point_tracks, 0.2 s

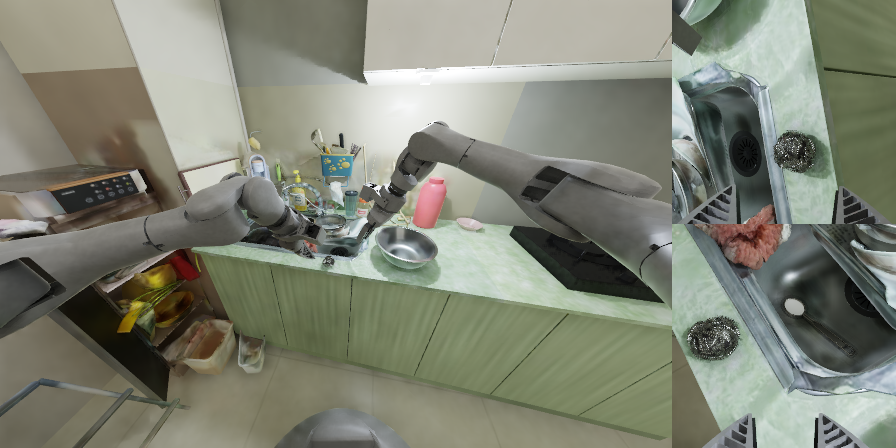R 103 54 727, -32 65 69, 68 -36 64, 34. L -72 81 640, 26 41 87, -34 89 -31, 55. Base. Camera 554, 0 -87 -49
0: (377.1, 217.1, 0.643)
1: (358.4, 241.0, 0.709)
2: (366.6, 235.3, 0.744)
10: (299.8, 235.1, 0.535)
11: (310.8, 258.0, 0.628)
12: (319.0, 237.7, 0.652)
base: (0.000, 0.000, 0.000)

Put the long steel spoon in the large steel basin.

0: (377.1, 217.2, 0.643)
1: (358.3, 241.0, 0.709)
2: (366.7, 235.3, 0.744)
10: (299.7, 235.1, 0.535)
11: (310.8, 258.0, 0.629)
12: (319.0, 237.8, 0.652)
base: (0.008, 0.005, -0.004)
